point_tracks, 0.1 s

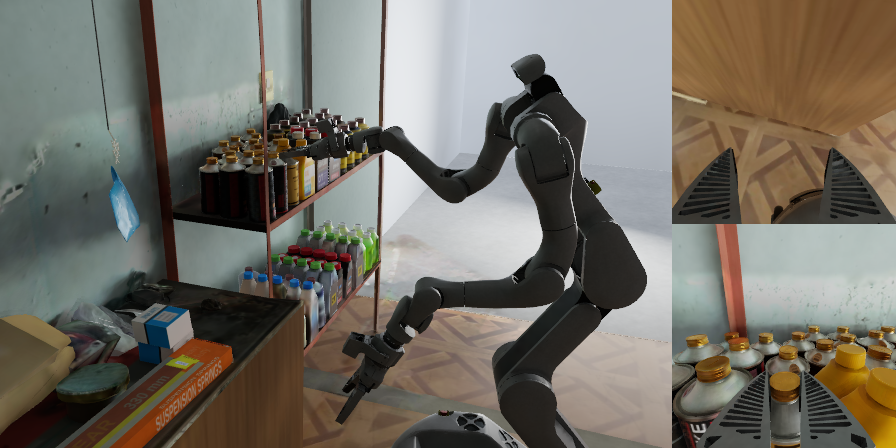R -185 -248 2206, -94 11 32, 27 -33 91, 40. L 20 483 1675, -50 78 37, 14 -35 92, 119. Base. Camera 706, 0 -94 -34
0: (315.3, 148.8, 2.169)
1: (280.7, 155.8, 2.179)
2: (286.5, 152.0, 2.234)
10: (367.0, 373.4, 1.630)
11: (346.8, 388.8, 1.739)
12: (340.2, 421.0, 1.610)
base: (0.000, 0.000, 0.000)

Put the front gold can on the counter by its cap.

0: (316.0, 145.2, 2.163)
1: (283.3, 151.0, 2.191)
2: (285.2, 149.7, 2.210)
